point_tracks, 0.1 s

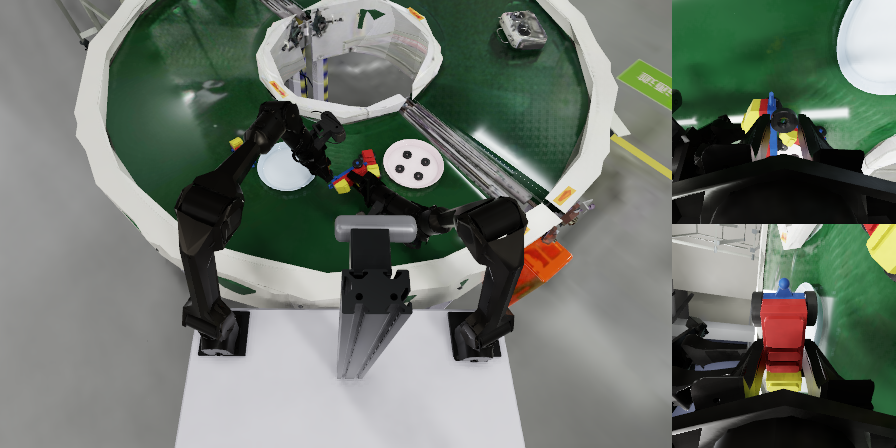R 42 -119 1001, -70 -51 49, 27 45 85, 31. L -26 -134 976, 36 34 87, -48 -73 48, 27. Camera 936, 1 -47 -88
0: (387.0, 200.8, 0.942)
1: (349.6, 173.2, 0.979)
2: (354.1, 184.0, 1.023)
10: (305.4, 147.9, 0.871)
11: (321.5, 165.9, 0.987)
12: (330.0, 178.0, 0.964)

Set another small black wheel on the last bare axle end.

0: (387.0, 200.8, 0.942)
1: (350.3, 175.0, 0.986)
2: (353.4, 182.4, 1.016)
10: (309.7, 147.3, 0.868)
11: (328.1, 167.2, 0.979)
12: (334.9, 176.3, 0.960)
